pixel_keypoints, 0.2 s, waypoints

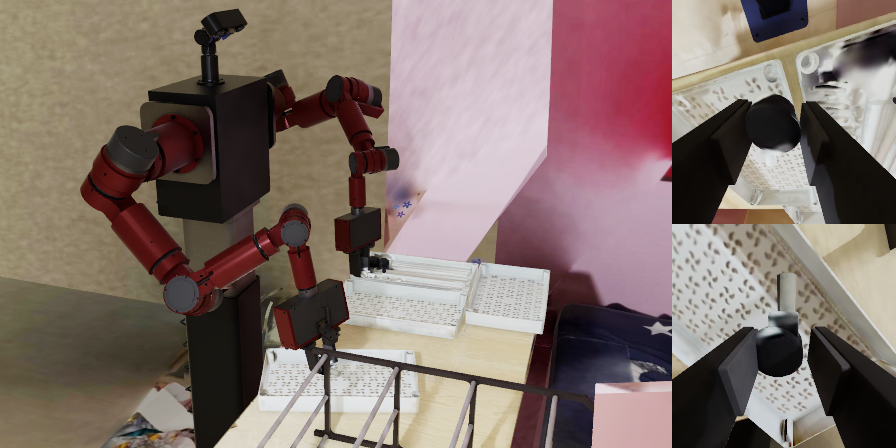R -27 273 1507, 19 94 29, -70 33 -63, 34. L 62 114 1955, 4 97 24, 58 -22 79, 33. Camera 851, 0 -94 -34

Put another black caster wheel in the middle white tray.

R475622500495695499478711501 L517503487524569482514575486
